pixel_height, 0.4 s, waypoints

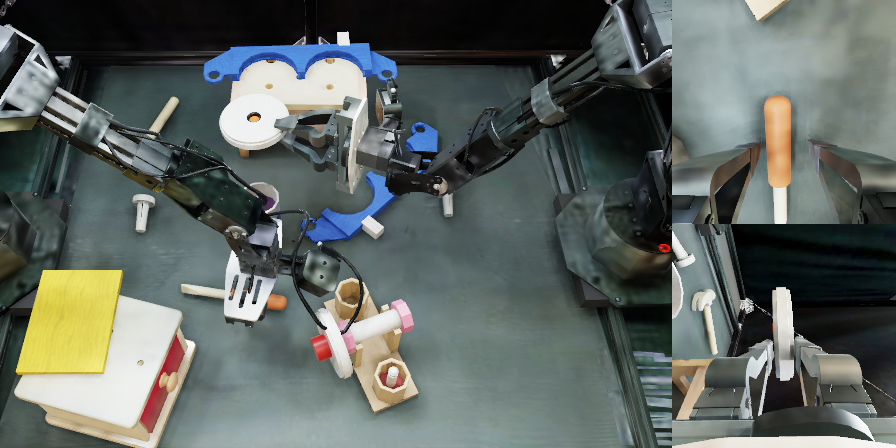R -57 662 585, -93 2 37, -1 -100 4, 16. L -101 841 422, 0 100 0, -17 0 -99, 41. Camera 857, 2 84 55, 100 -2 0

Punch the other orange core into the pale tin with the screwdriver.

R287174170503496500484 L255300017500500500501
